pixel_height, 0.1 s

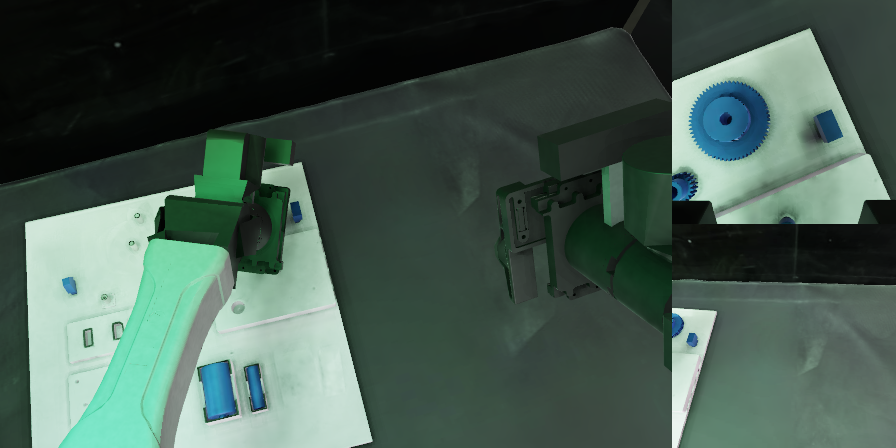R 176 520 224, -25 65 72, 95 0 33, 73. L -110 719 288, 8 89 44, 99 -1 -15, 27. Camera 757, -2 91 42, 100 2 0

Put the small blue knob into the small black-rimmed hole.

R540243236500500500500 L261255038502500500499
